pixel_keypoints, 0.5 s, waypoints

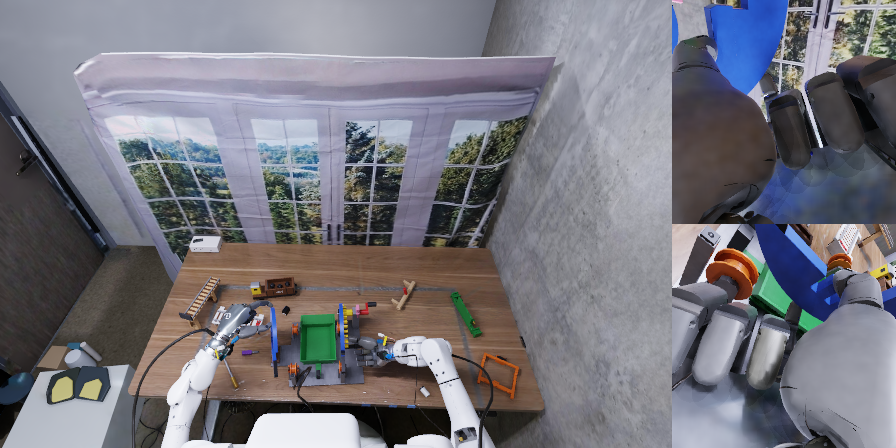R 29 431 1255, -100 4 -2, -2 -70 -72, 38, tips -75 -138 227, -73 -187 229, -35 -148 128, -15 -150 123, 1 -156 117. L -228 316 1215, 73 13 67, -13 -94 32, 46, tips -61 143 221, -62 201 222, -27 155 120, -5 155 118, 13 161 109. Camera 1312, -1 -70 -71

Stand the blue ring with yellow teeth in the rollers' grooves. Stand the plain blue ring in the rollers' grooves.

R539681521507685510507682532i500500500m500500500 L416635509450625488450634502t500500500i500499500m500500500l500500500
